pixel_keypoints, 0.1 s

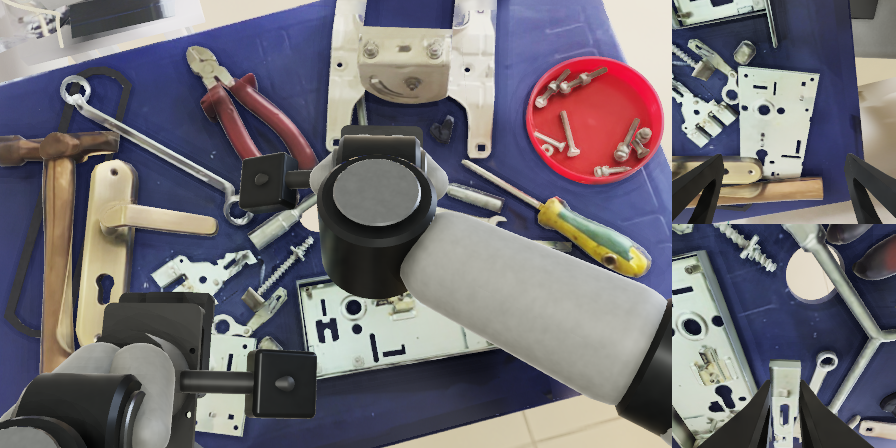R 39 -5 640, 6 26 96, 5 -96 26, 17. L -118 125 546, 5 26 97, -2 97 -26, 78. Camera 674, -6 -27 -96

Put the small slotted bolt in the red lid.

R544425500543507503543475496 L317685529366788526360624520
